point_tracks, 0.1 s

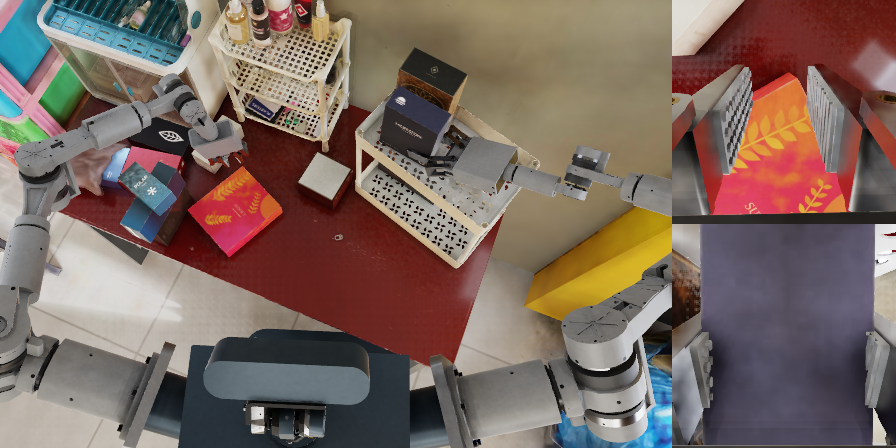R 181 -170 1149, -78 -35 53, -55 79 -28, 47. L -263 -164 1372, 6 17 98, 96 -27 -1, 28. Camera 1334, 0 -33 -94
0: (471.5, 160.4, 1.086)
1: (428.3, 132.8, 1.159)
2: (412.6, 156.1, 1.140)
10: (220.2, 144.5, 1.254)
11: (242.0, 157.0, 1.372)
12: (223.8, 162.1, 1.372)

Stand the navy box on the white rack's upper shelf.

0: (471.4, 160.1, 1.086)
1: (430.0, 129.7, 1.160)
2: (410.6, 158.6, 1.137)
10: (220.2, 144.5, 1.254)
11: (242.2, 156.9, 1.372)
12: (223.5, 162.2, 1.372)
